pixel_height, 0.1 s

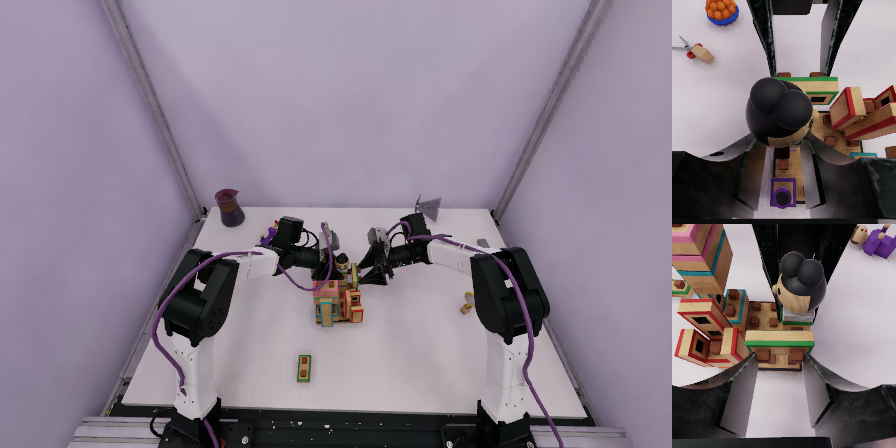R 67 715 507, -96 29 -6, -7 -1 100, 45. L 10 725 521, 95 32 5, 5 1 -100, 31. Camera 825, 0 71 70, 100 1 0

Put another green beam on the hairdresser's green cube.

R361274103499502496455 L340275088496499503469
